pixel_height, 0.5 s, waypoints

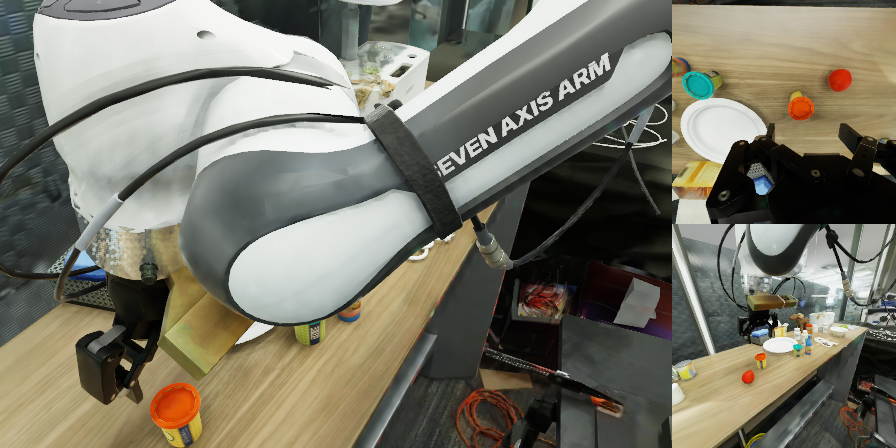R -156 398 293, -14 99 9, -51 0 -86, 83. Camera 531, 0 62 78, 100 0 0

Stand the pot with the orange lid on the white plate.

R174398065501501501500
